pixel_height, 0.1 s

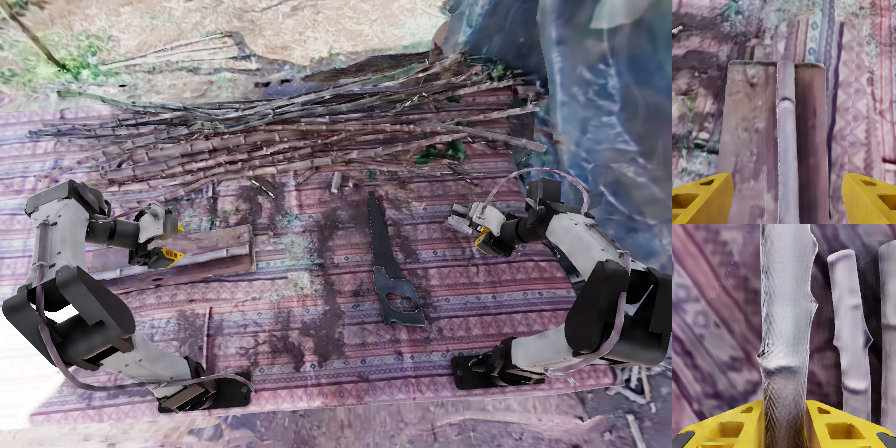R 369 829 328, -33 92 23, 49 -4 87, 18. L -353 731 280, 66 75 12, 20 -2 -98, 55. Camera 872, 0 91 41, 100 0 0

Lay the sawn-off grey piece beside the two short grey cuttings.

R478243025497498506482 L178243141500500500499
